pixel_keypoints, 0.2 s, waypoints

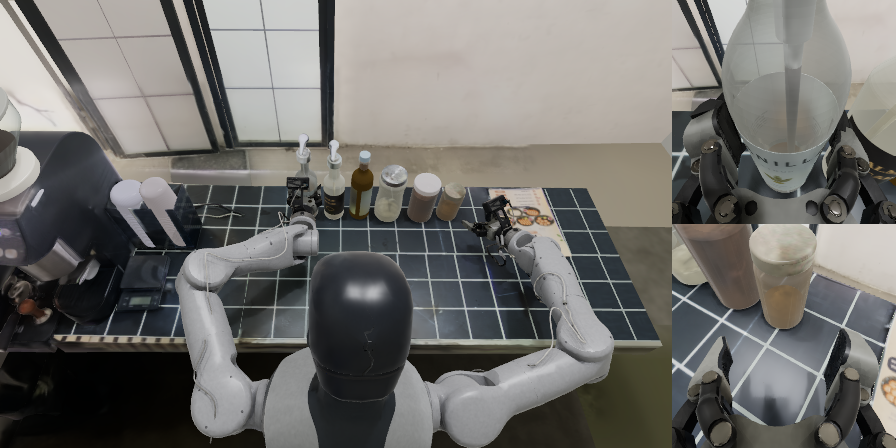R 456 -24 1249, -46 -45 76, 87 -40 29, 90. L -100 -125 1278, 0 -74 68, 100 0 0, 80. Camera 1117, 1 -57 -82

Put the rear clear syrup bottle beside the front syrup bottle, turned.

R666515500623500499651478501 L469484501483446502458446501
